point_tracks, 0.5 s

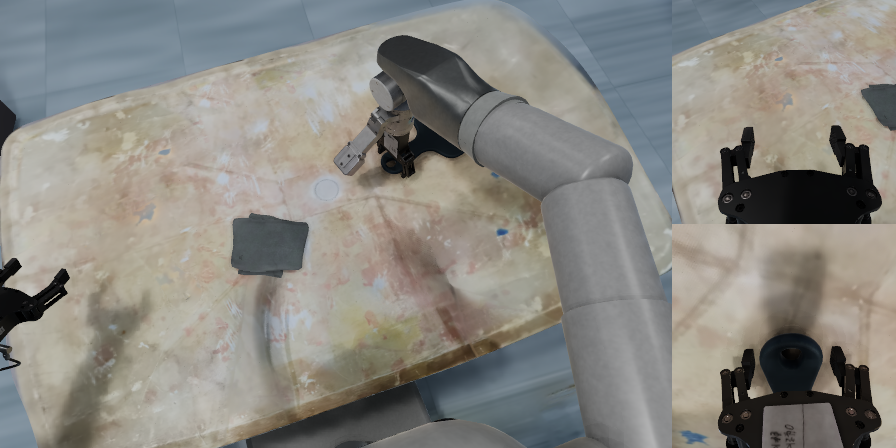R 121 -135 937, 7 36 93, -61 -72 33, 69. L -429 72 637, 19 -65 73, 98 19 -9, 69. Camera 820, 0 -41 -91
0: (396.9, 127.8, 0.826)
1: (407.8, 174.3, 0.923)
2: (380.1, 145.6, 0.952)
10: (-31.7, 346.1, 0.549)
11: (64.0, 280.5, 0.633)
12: (6.5, 268.2, 0.641)

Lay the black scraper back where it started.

0: (396.5, 128.2, 0.826)
1: (399.1, 166.2, 0.931)
2: (387.8, 154.4, 0.943)
10: (-31.6, 346.1, 0.549)
11: (64.2, 280.6, 0.633)
12: (6.4, 268.2, 0.641)
